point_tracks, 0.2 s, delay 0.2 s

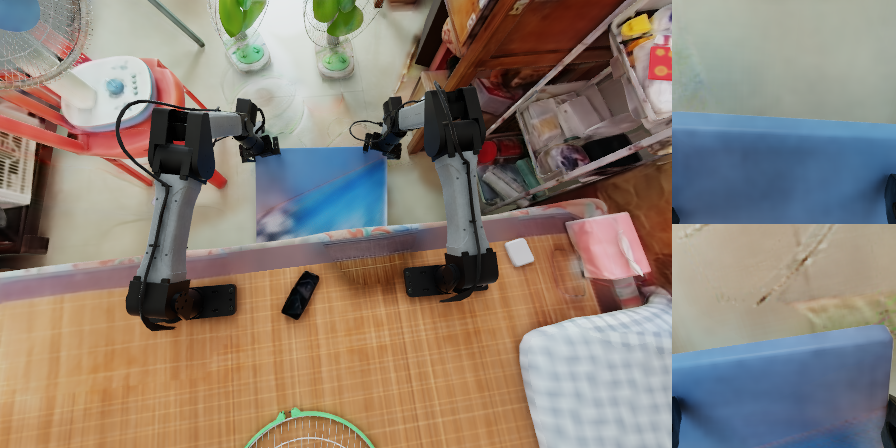R 161 -280 902, -20 10 98, 96 20 18, 98. L -269 -263 880, 11 9 99, 98 -20 -9, 98. Camera 920, 4 -21 -98
0: (389.6, 139.4, 0.785)
1: (362.6, 149.6, 0.892)
2: (390.4, 157.0, 0.913)
10: (251.8, 142.3, 0.761)
11: (281.2, 152.5, 0.875)
12: (252.2, 159.4, 0.885)

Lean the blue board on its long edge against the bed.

0: (391.1, 129.1, 0.742)
1: (358.5, 140.0, 0.833)
2: (385.9, 149.5, 0.873)
10: (250.2, 131.3, 0.718)
11: (284.9, 142.4, 0.820)
12: (256.4, 151.0, 0.848)
